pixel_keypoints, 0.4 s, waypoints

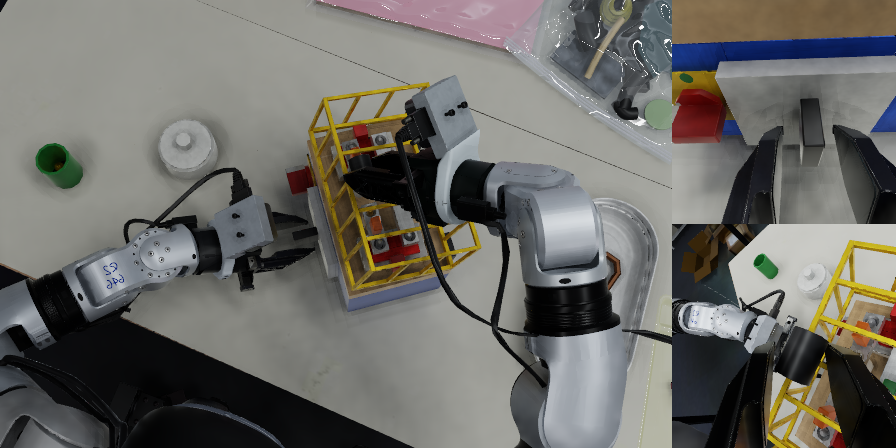R 26 -47 742, -79 -17 59, 60 -43 67, 28. L -39 15 917, 88 -11 46, 26 93 -25, 29. Camera 940, 0 -26 -97

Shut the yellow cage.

R623450517500446525518425509 L364542499472554498461488500
